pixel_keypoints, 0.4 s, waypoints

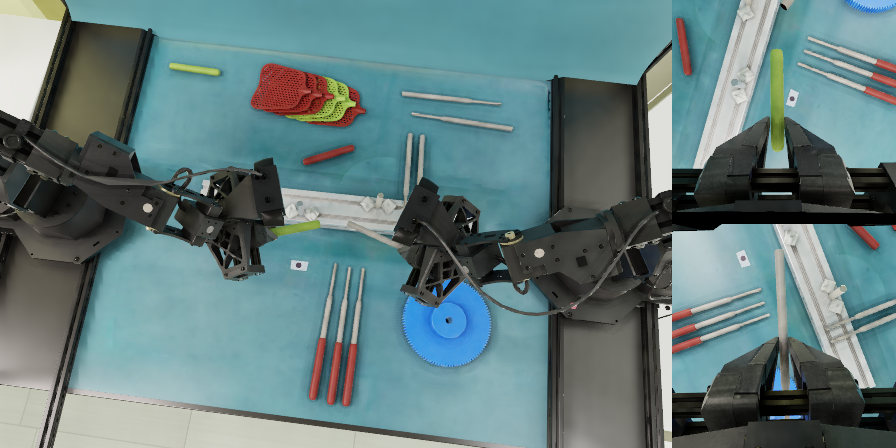R 106 36 755, -49 -1 87, 45 -86 24, 8. L -98 11 760, 51 15 85, 20 94 -28, 10. Camera 897, 1 -29 -96

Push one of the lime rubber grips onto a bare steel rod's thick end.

R623548493563551494568534492 L387497495444524496443505492
